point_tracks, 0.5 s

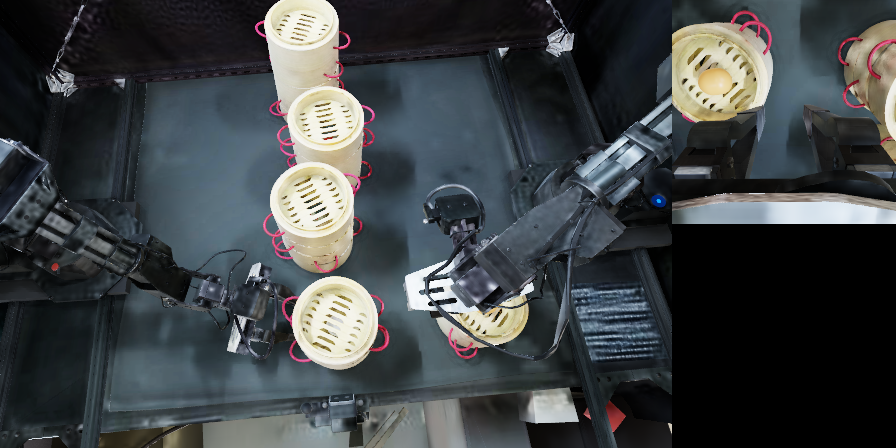R 163 108 592, 2 32 95, -99 13 -2, 31. L -68 175 740, 85 36 39, 22 -91 36, 42. Camera 778, -2 -37 -93
0: (473.5, 284.1, 0.479)
1: (466.3, 296.8, 0.593)
2: (431.4, 301.5, 0.592)
10: (234.8, 302.6, 0.694)
11: (302.2, 304.5, 0.751)
12: (293.6, 338.8, 0.729)

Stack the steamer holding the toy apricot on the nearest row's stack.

0: (567.4, 272.4, 0.527)
1: (541.3, 290.3, 0.640)
2: (509.5, 295.5, 0.636)
10: (234.8, 302.7, 0.694)
11: (299.3, 316.0, 0.744)
12: (296.6, 327.0, 0.736)
